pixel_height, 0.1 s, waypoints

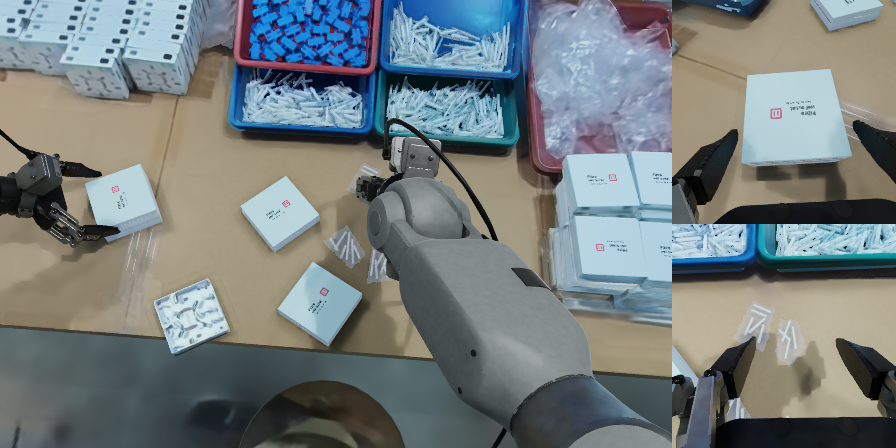R 92 794 442, 5 82 57, 100 0 -9, 77. L -344 815 425, 64 71 29, 41 0 -91, 100. Camera 852, 0 90 43, 100 0 0

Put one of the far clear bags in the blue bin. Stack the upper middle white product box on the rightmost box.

R397187058500499500499 L113197057501501500501
